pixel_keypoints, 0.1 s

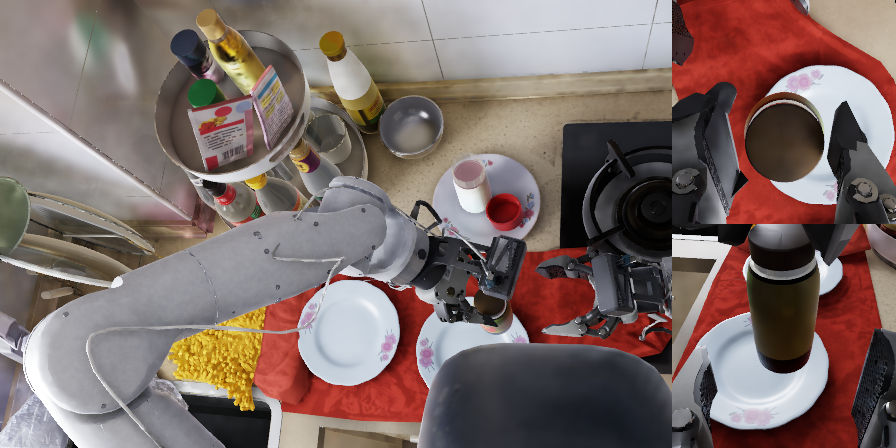R 276 101 935, -92 15 37, -2 -94 34, 76. L 207 102 919, 79 40 46, -33 92 -23, 44. Camera 1131, -28 -33 -90

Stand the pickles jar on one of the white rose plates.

R781607527693678524685570526 L590566500655628505659606494
